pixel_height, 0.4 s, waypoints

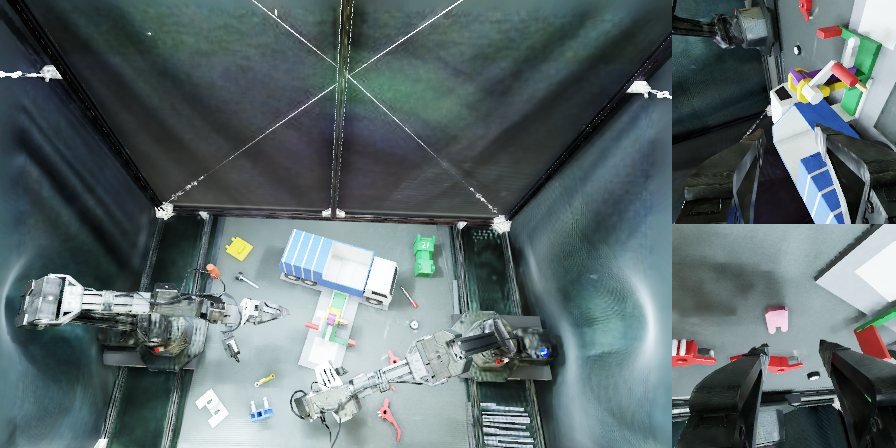R 75 1202 101, 40 86 31, -42 -13 90, 37. L -104 1044 252, 93 38 -4, -37 92 8, 40. Camera 1257, 3 90 44, 100 -3 0

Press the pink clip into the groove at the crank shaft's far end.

R352382051486499493501 L275319199472476518501
